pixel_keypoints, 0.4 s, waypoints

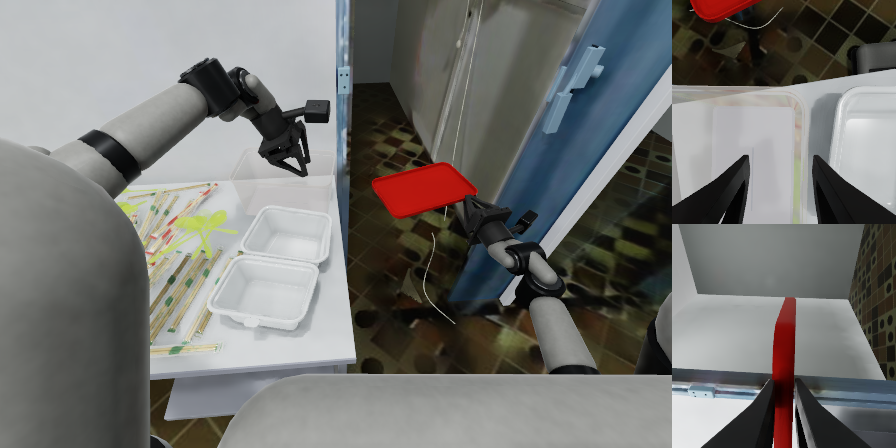R 314 -55 712, -23 -74 63, 1 64 76, 12. L -66 -119 615, 47 59 65, -8 76 -64, 39. Base. Camera 510, -1 -70 -72

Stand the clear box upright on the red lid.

R660524500633460506631469493 L413351505448437502454407508 B500500500
